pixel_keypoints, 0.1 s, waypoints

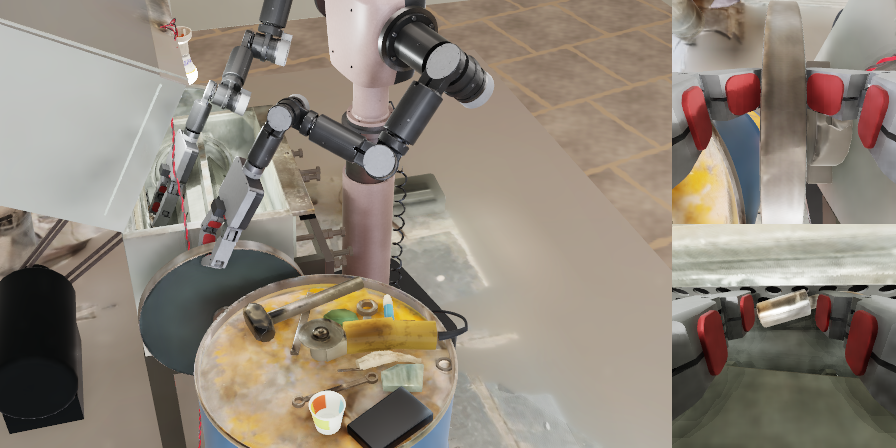R -526 -18 2458, -42 85 33, -27 -47 84, 69. L -315 86 2010, -47 77 44, -25 -59 77, 12. Base. Head -10 60. Camera 1378, 0 -79 -61

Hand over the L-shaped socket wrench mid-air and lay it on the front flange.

R337437500325501498321479501 L390496500369548499371557501 B500500500 E500500
